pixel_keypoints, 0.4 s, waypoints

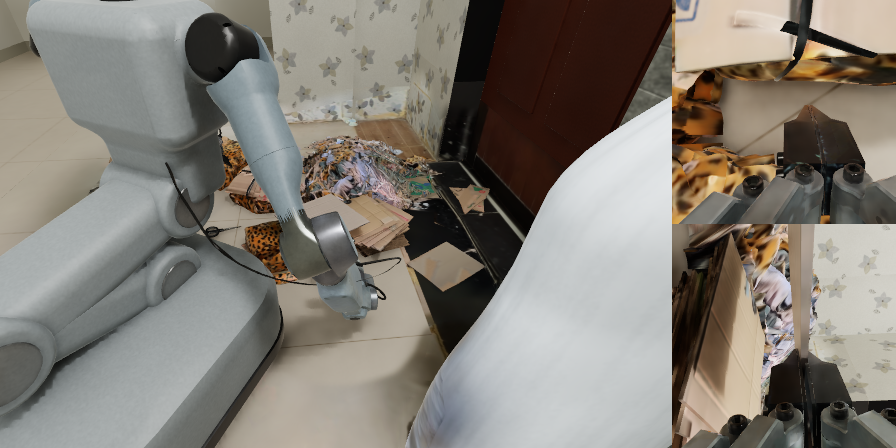R 29 21 1158, -5 -58 81, 0 -81 -58, 3. L -446 -247 1535, 58 61 54, -39 79 -48, 0. Camera 869, 0 -79 -61

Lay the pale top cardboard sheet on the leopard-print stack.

R485553504481519501481514506 L374382500394415500396410500
